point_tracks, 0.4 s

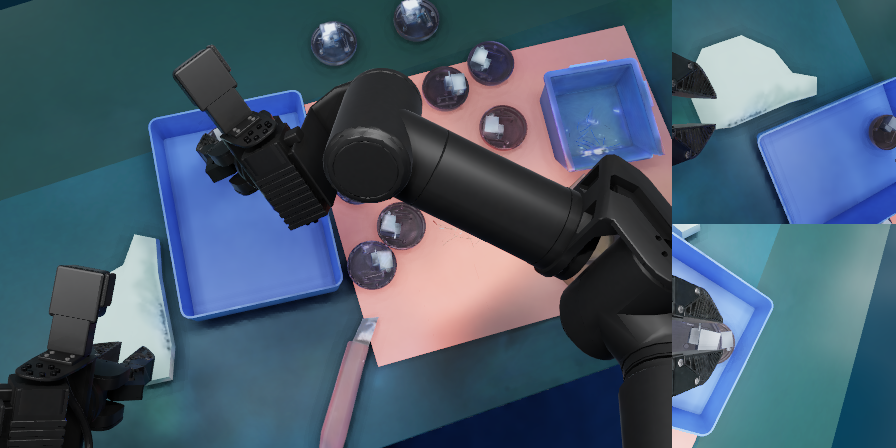R -131 -108 969, -38 -23 90, 77 -62 16, 26. L -230 147 897, 6 -8 100, 98 18 -5, 25. Camera 1046, 0 -26 -97
0: (255.0, 147.8, 0.861)
1: (210.8, 144.7, 0.965)
2: (241.2, 121.3, 0.973)
10: (87.0, 387.2, 0.778)
11: (147.1, 361.0, 0.896)
12: (107.3, 353.4, 0.899)

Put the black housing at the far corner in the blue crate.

0: (226.2, 192.3, 0.932)
1: (192.1, 183.8, 1.037)
2: (203.4, 173.0, 1.040)
10: (87.1, 387.3, 0.778)
11: (147.5, 361.2, 0.896)
12: (107.1, 353.4, 0.899)
